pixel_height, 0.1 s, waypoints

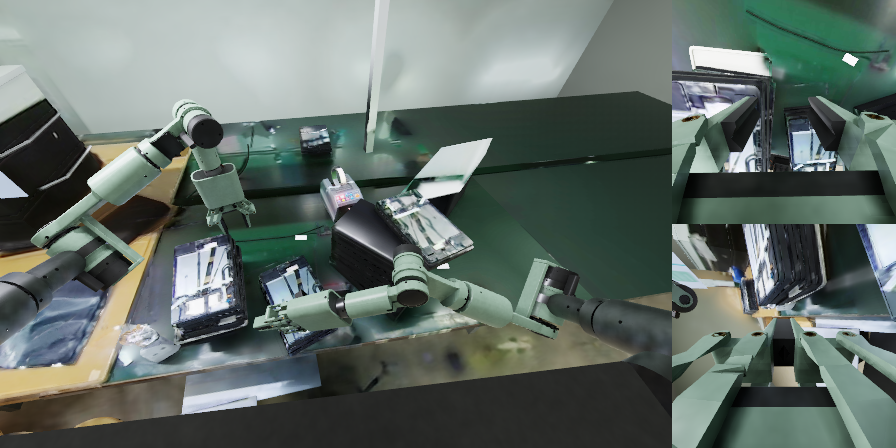R -162 583 232, -87 48 4, 48 88 -2, 0. L -289 584 516, 0 100 0, 91 0 41, 51. Base. Head -6 48. Camera 810, 0 75 67, 100 0 0

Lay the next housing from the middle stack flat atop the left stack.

R286324224500497500501 L251227225500497500501 B500500500 E500499
